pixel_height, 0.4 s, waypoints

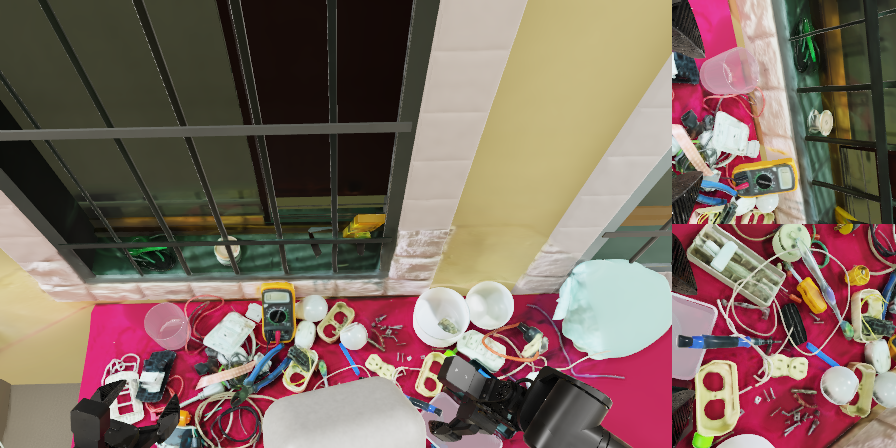R 195 1213 254, -40 89 22, 47 -1 88, 79. L -335 1101 262, 22 56 80, 97 0 -26, 92. Camera 1334, 0 88 47, 100 1 0

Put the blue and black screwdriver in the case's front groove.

R417404041499499500453
